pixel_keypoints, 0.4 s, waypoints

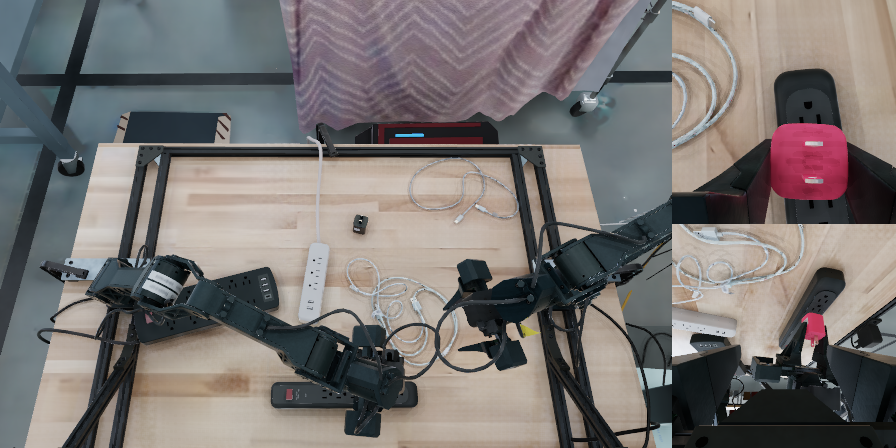R 215 183 876, -62 48 62, 26 87 -41, 71. L 89 303 928, 52 40 75, -10 91 -41, 33. Camera 1047, 0 -42 -91

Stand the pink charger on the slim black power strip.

R677616500611616501631693499 L517743513548759522548742507
